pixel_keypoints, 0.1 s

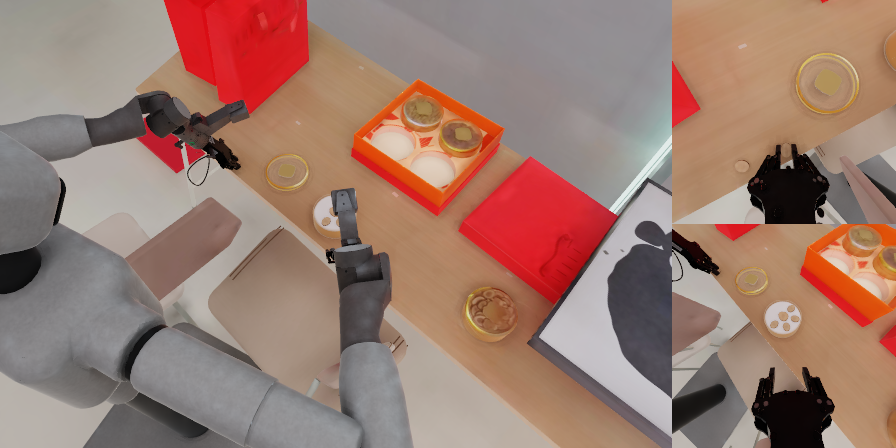R 23 61 1111, -6 -7 100, 99 -10 5, 50. L -276 -168 1366, 43 32 84, 37 79 -49, 19. Camera 1096, 0 -51 -86

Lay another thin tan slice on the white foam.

R515552500494543500528538500 L375375485405412487402400484
